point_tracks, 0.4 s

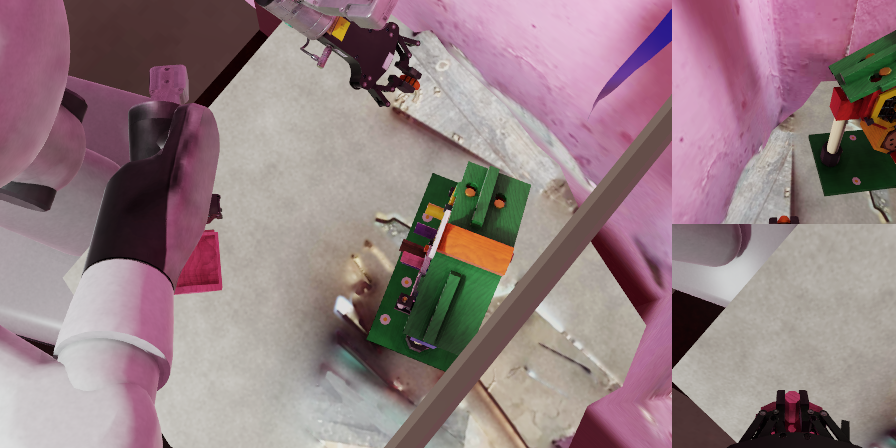R -181 -4 1277, -1 27 96, 100 -8 4, 12. L 87 -179 1282, 75 44 49, -44 89 -13, 12. Camera 1343, 0 -18 -98
0: (175.5, 191.7, 1.161)
1: (175.4, 222.1, 1.276)
2: (201.8, 219.9, 1.277)
10: (334.1, 26.9, 1.222)
11: (401.2, 90.4, 1.280)
12: (412.3, 67.8, 1.284)

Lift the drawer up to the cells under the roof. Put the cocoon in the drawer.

0: (190.6, 206.3, 1.140)
1: (198.2, 235.4, 1.256)
2: (214.0, 230.3, 1.257)
10: (332.0, 33.3, 1.173)
11: (404.5, 97.8, 1.226)
12: (412.4, 83.4, 1.229)
